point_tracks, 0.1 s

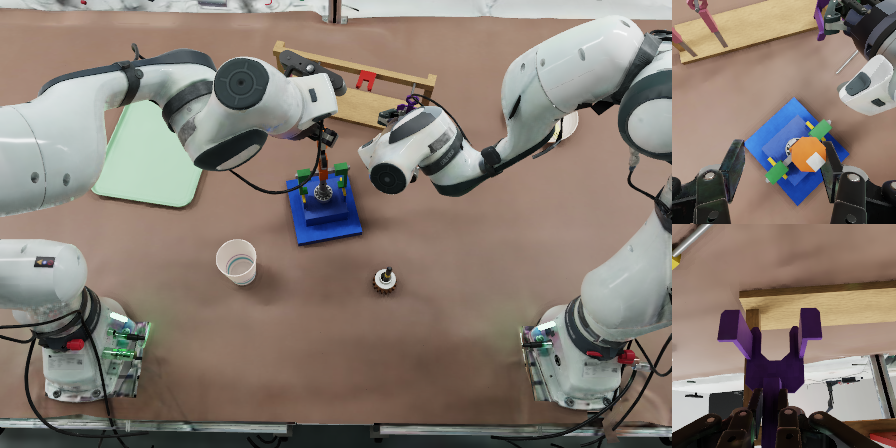R 175 -268 1181, 23 -53 81, -96 -28 9, 14. L -43 -182 961, 22 -2 98, 86 48 -18, 55. Camera 1100, 2 -44 -90
0: (402.4, 131.9, 1.083)
1: (415.3, 114.9, 1.179)
2: (401.6, 111.3, 1.183)
10: (295.9, 120.0, 0.844)
11: (330.4, 140.3, 0.954)
12: (298.0, 123.2, 0.968)

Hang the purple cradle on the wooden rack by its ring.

0: (401.5, 133.2, 1.090)
1: (411.2, 115.8, 1.187)
2: (403.0, 114.0, 1.190)
10: (304.5, 120.9, 0.844)
11: (339.5, 142.5, 0.952)
12: (307.2, 125.1, 0.969)
